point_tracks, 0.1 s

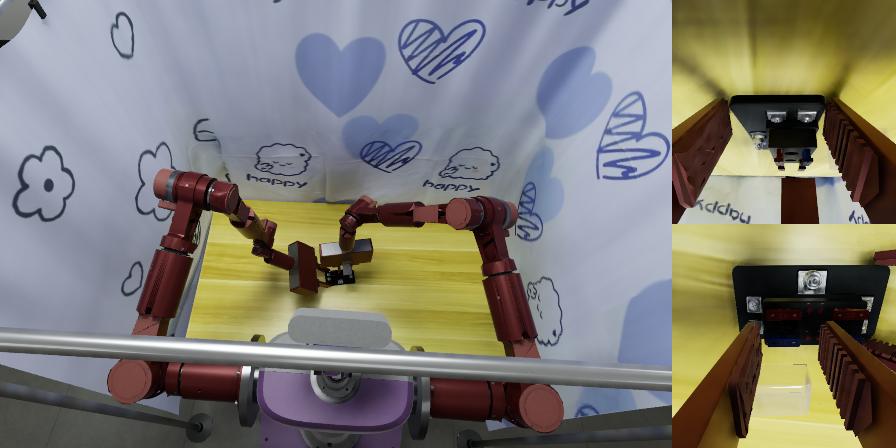R 28 151 1325, -2 51 86, -99 11 -9, 29. L -34 184 1342, 62 34 70, -10 -86 51, 49. Camera 1270, 2 -50 -86
0: (345.8, 252.8, 1.222)
1: (351.5, 267.9, 1.327)
2: (337.1, 269.6, 1.323)
10: (302.1, 268.5, 1.258)
11: (325.3, 268.5, 1.359)
12: (327.0, 287.3, 1.324)

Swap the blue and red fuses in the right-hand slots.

0: (346.0, 253.6, 1.224)
1: (351.6, 268.4, 1.330)
2: (337.3, 270.0, 1.326)
10: (302.2, 268.5, 1.257)
11: (325.8, 274.0, 1.349)
12: (326.5, 281.5, 1.335)
